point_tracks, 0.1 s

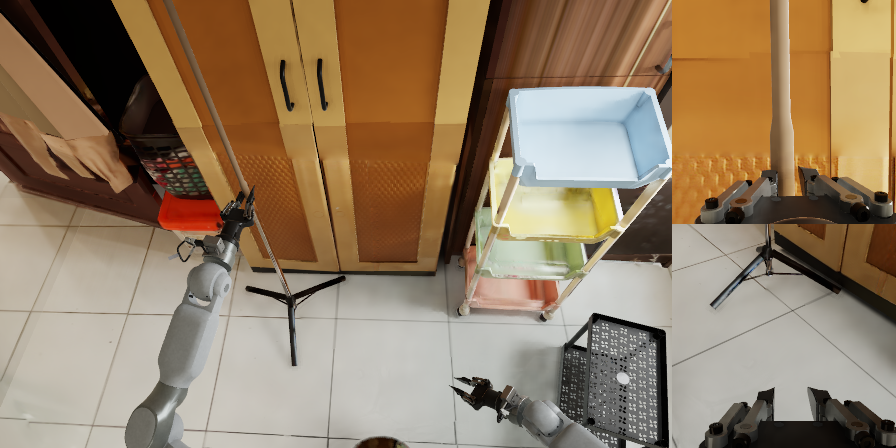R 364 488 1446, -56 -4 83, 62 -68 38, 28. L -238 -99 1306, 24 -82 52, 97 15 -21, 17. Camera 1839, -9 -55 -83
0: (486.8, 396.7, 1.347)
1: (450.5, 389.5, 1.437)
2: (458.7, 376.8, 1.455)
10: (234.8, 223.9, 1.244)
11: (256.3, 189.3, 1.303)
12: (243.8, 187.4, 1.310)

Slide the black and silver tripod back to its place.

0: (486.7, 396.6, 1.347)
1: (450.4, 389.4, 1.437)
2: (458.8, 376.6, 1.455)
10: (236.9, 223.0, 1.246)
11: (255.6, 188.2, 1.307)
12: (248.9, 187.2, 1.311)
